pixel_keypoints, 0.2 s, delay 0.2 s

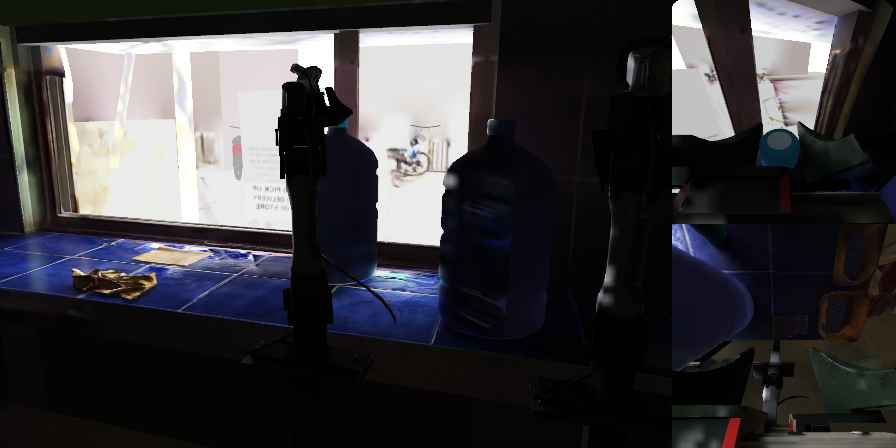R 556 -72 1013, 16 75 64, 95 5 -30, 87. L 12 -309 1453, 65 -49 58, 71 13 -69, 56. Camera 475, 0 -98 -22

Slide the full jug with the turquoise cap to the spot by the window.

R803363500757442501823445499 L478362507520336504496337510
